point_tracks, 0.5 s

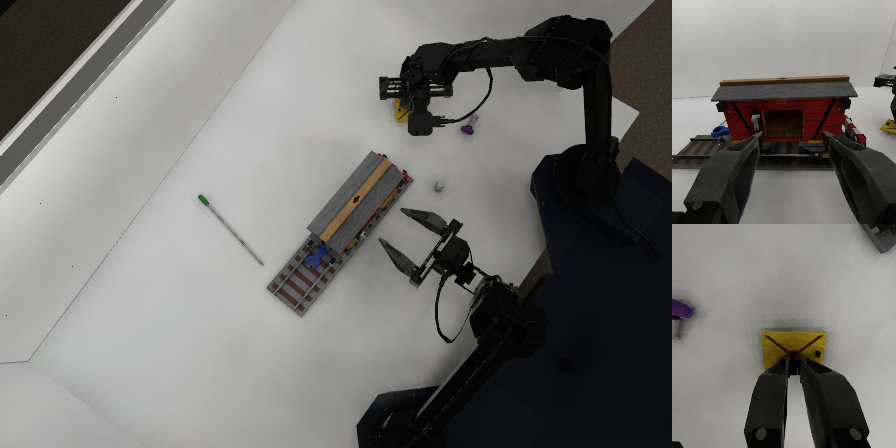R 167 -263 1340, 1 20 98, -100 3 1, 7. L 119 9 1200, -80 -56 20, 60 -77 21, 69. Camera 1280, 0 -21 -98
0: (418.7, 80.5, 1.222)
1: (418.3, 103.9, 1.340)
2: (405.9, 104.3, 1.340)
10: (447.8, 263.8, 1.176)
11: (409.5, 211.2, 1.210)
12: (383.5, 246.1, 1.191)

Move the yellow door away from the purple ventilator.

0: (417.3, 80.0, 1.222)
1: (414.8, 103.0, 1.340)
2: (405.7, 103.3, 1.340)
10: (447.8, 263.8, 1.176)
11: (409.6, 211.1, 1.210)
12: (383.4, 246.2, 1.191)
